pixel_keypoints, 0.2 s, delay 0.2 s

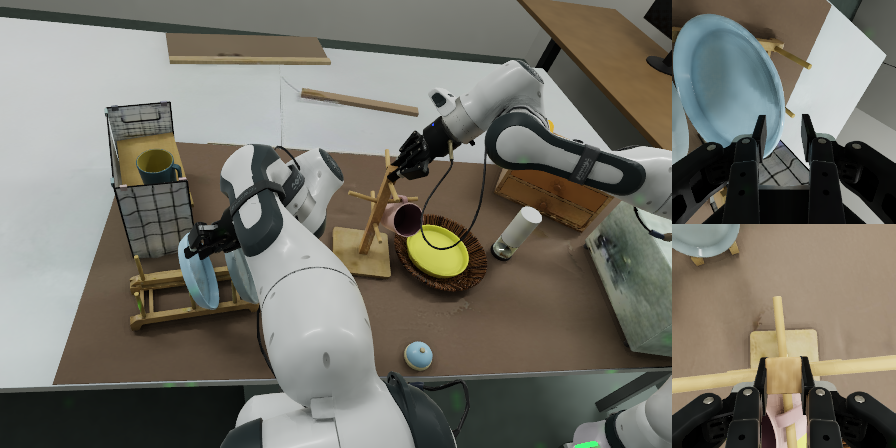R 131 -118 1027, -67 48 57, 4 -74 67, 26. L -278 57 895, -79 46 41, -53 -15 -84, 33. Camera 966, 18 -65 -74

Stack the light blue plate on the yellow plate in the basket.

R597391522558441530558433513 L395511510343548507366552512
